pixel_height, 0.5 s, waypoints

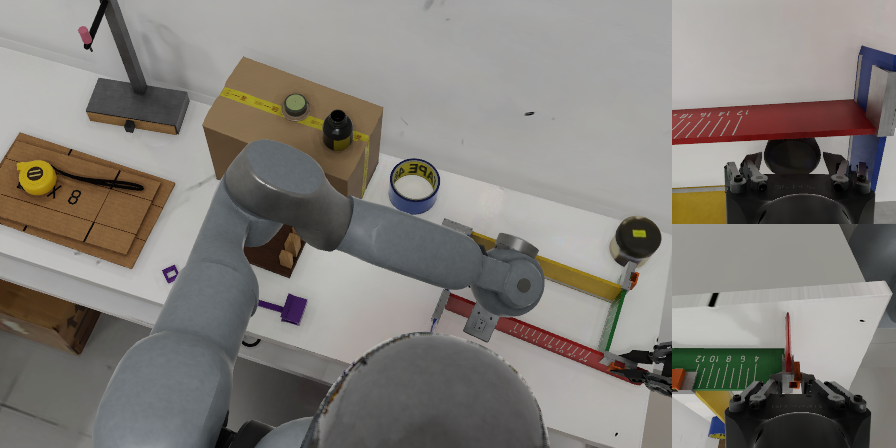R 446 1243 369, -65 71 28, -40 0 -92, 21. L 272 1283 512, 16 94 31, -89 0 46, 75. Camera 1300, 0 90 44, 100 0 0

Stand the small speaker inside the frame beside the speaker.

R619365057500500500479 L498265139507500502501
